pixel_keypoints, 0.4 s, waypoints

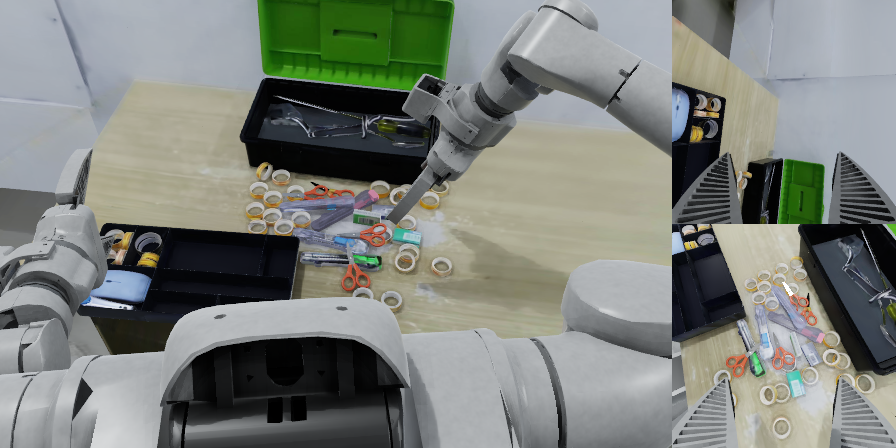R 123 -53 1032, -35 46 82, 49 -66 57, 119. L -325 -35 857, -10 -47 88, -5 -88 -48, 119. Camera 903, 0 -65 -76

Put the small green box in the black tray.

R577357517562480523563375517
